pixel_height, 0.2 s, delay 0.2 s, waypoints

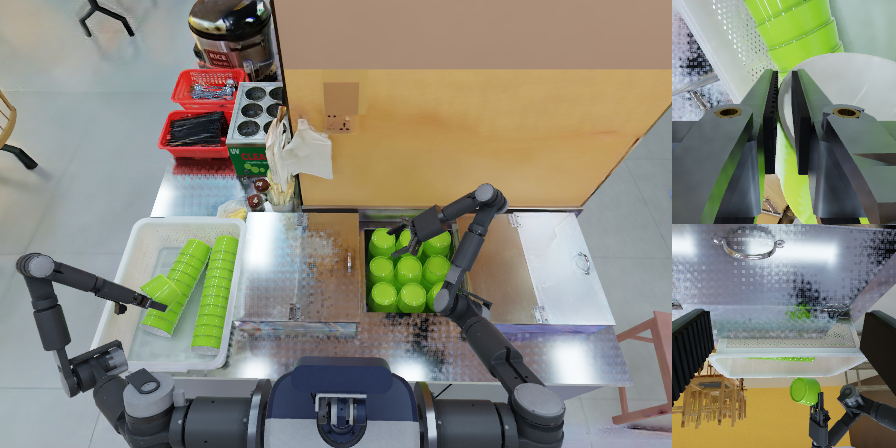R 159 1109 631, -72 68 -9, 8 -4 -100, 75. L -542 1123 432, 53 85 2, -77 47 42, 7. Camera 1390, -1 84 54, 100 1 0

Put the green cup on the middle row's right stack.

R376246286497497528500 L195272296519527500493
